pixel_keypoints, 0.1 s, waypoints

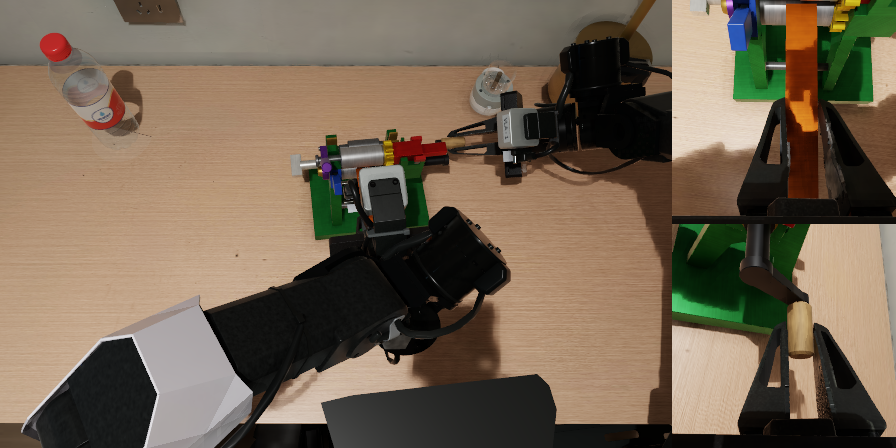R 163 -109 676, -88 5 47, -9 -99 -6, 15. L 43 -1 589, -8 -45 89, 99 -11 3, 20. Camera 683, 0 -37 -93

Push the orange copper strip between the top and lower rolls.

R719359501622395500621361500 L554572509550488508521493508
